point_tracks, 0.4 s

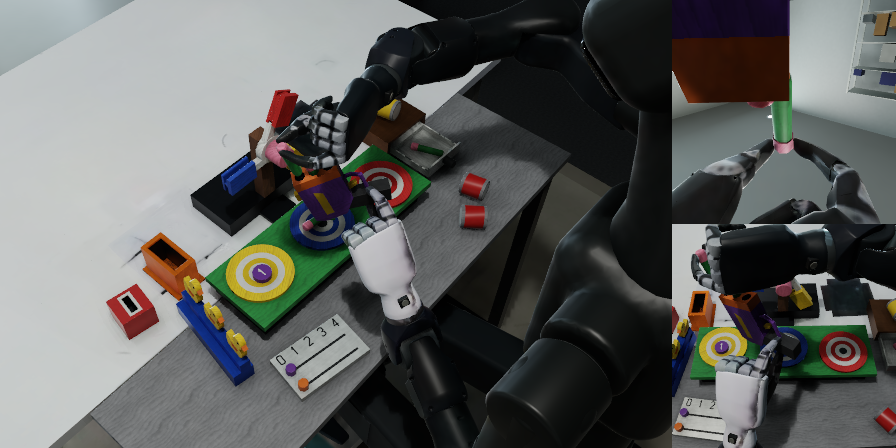R -71 -98 939, -98 16 -13, 20 79 -58, 14, tips 12 101 167, 13 135 184, -2 93 119, -22 96 123, -41 100 123. L 52 -38 1069, -12 -82 56, -8 -55 -83, 28, tips 31 107 165, 32 157 173, 30 105 106, 50 108 102, 68 113 99. Camera 1036, 0 -62 -78
0: (371.6, 134.9, 0.954)
1: (279.1, 138.6, 0.949)
2: (283.3, 157.6, 0.929)
3: (0.012, 0.101, 0.167)
4: (0.013, 0.135, 0.184)
5: (-0.002, 0.093, 0.119)
6: (-0.022, 0.096, 0.123)
7: (-0.041, 0.100, 0.123)
10: (384.0, 268.1, 1.002)
11: (370.6, 188.8, 1.049)
12: (371.9, 207.7, 1.089)
13: (0.031, 0.107, 0.165)
14: (0.032, 0.157, 0.173)
15: (0.030, 0.105, 0.106)
16: (0.050, 0.108, 0.102)
17: (0.068, 0.113, 0.099)

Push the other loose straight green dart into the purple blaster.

0: (371.5, 136.9, 0.960)
1: (280.4, 144.7, 0.951)
2: (282.8, 156.1, 0.940)
10: (384.1, 268.1, 1.002)
11: (370.9, 193.5, 1.059)
12: (371.6, 203.2, 1.079)
13: (0.031, 0.106, 0.165)
